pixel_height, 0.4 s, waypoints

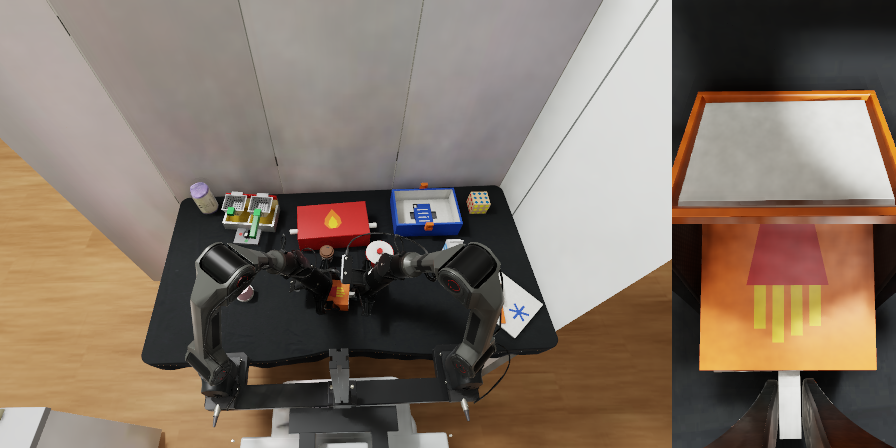R 33 1009 414, -39 92 4, 6 -1 100, 10. L -26 1015 418, 50 87 -3, 8 -1 100, 76. Camera 1042, -2 83 55, 100 3 0

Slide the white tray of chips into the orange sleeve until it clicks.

R356295034500500500490 L336295027500500500459
